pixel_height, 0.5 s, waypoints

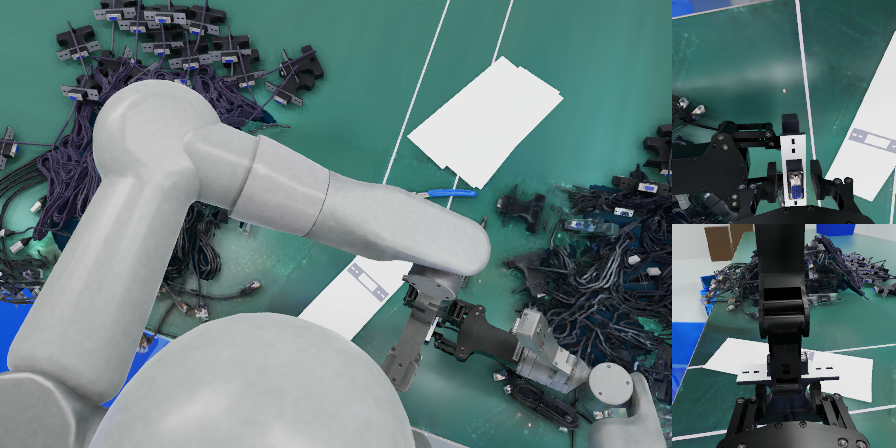R 161 948 206, -89 14 43, 43 0 90, 41. L 149 921 209, 10 99 -4, -90 10 42, 32. Camera 1044, 0 93 36, 100 0 0

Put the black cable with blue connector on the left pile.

R443317118500500500459 L416294171496487502501
